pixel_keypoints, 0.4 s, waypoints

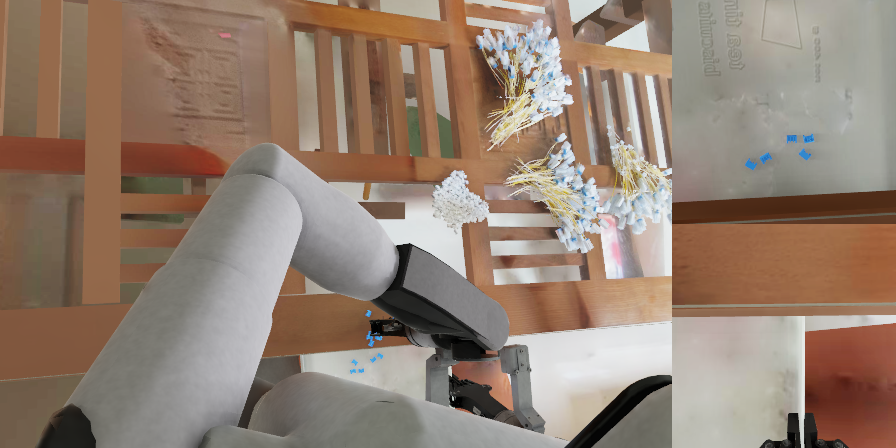R 220 298 1012, -45 -26 86, 88 3 47, 2. L 76 176 910, -36 16 92, -93 0 -36, 4. Camera 847, 36 -17 -92

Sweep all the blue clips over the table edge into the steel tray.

R658784500610732501617731498 L581690485541685487551684485
